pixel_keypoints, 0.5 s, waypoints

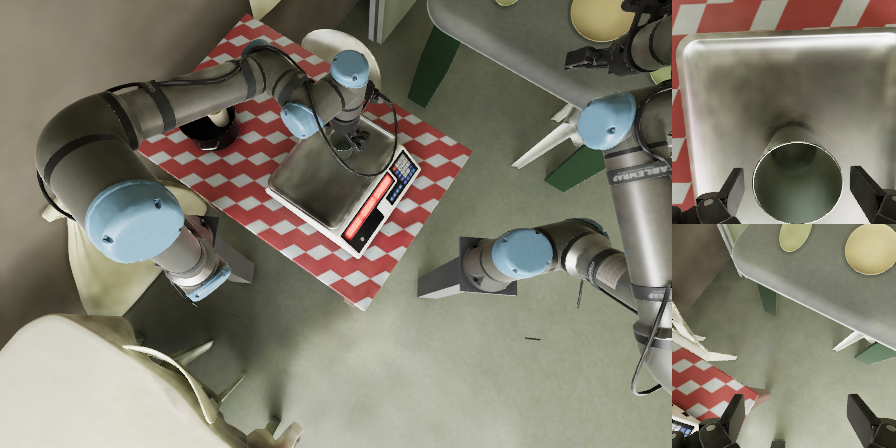R 536 -332 809, 4 -21 98, 100 9 -2, 87. L 19 -223 1037, -1 25 97, 82 56 -14, 88. Camera 1112, 1 -25 -97

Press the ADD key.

L532338438538383449517361443
